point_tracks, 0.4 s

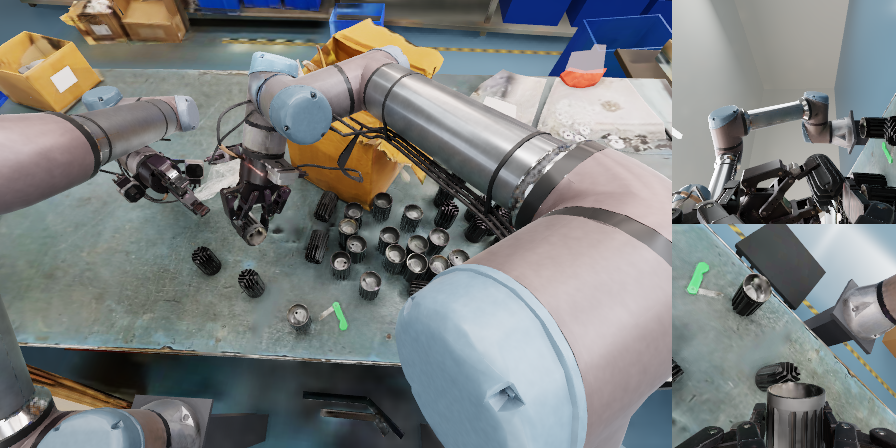R -172 9 662, -25 85 47, -74 15 -65, 47. L -286 -50 665, 77 44 -46, 14 58 80, 84. Camera 750, -2 -50 -87
0: (259.9, 174.4, 0.605)
1: (266.5, 225.7, 0.684)
2: (236.6, 230.9, 0.640)
10: (165.7, 177.7, 0.720)
11: (208.6, 214.8, 0.707)
12: (183.6, 182.3, 0.623)

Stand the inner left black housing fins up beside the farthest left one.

0: (256.2, 160.9, 0.597)
1: (237.0, 219.9, 0.626)
2: (226.5, 218.7, 0.602)
10: (176.6, 185.3, 0.700)
11: (221.0, 223.7, 0.687)
12: (196.9, 191.3, 0.603)
